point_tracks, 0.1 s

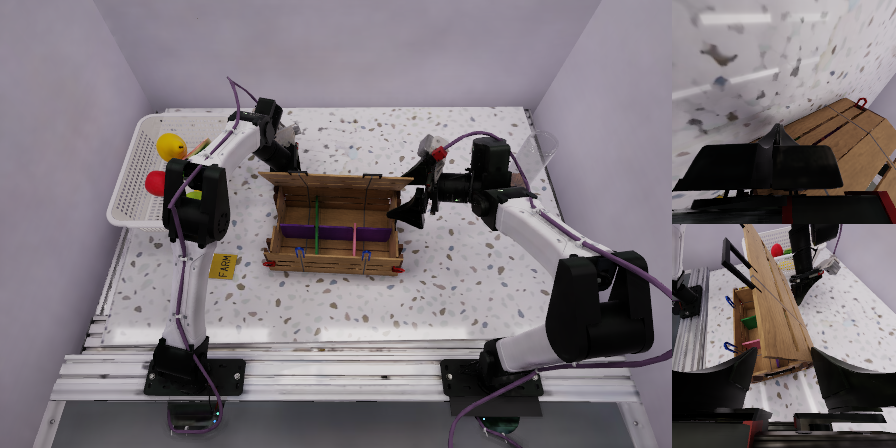R 129 -60 810, -93 -10 36, 28 -80 52, 87. L -86 -92 995, 51 34 79, 86 -24 -45, 0. Camera 850, 0 -50 -87
0: (456.6, 199.9, 0.767)
1: (391.9, 215.8, 0.782)
2: (402.2, 176.9, 0.838)
10: (273.2, 167.1, 0.900)
11: (305.9, 187.4, 0.991)
12: (299.6, 189.5, 1.000)

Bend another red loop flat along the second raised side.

0: (456.6, 199.9, 0.767)
1: (392.0, 215.8, 0.782)
2: (402.2, 177.0, 0.838)
10: (273.1, 165.7, 0.891)
11: (306.6, 184.5, 0.982)
12: (300.2, 186.6, 0.992)
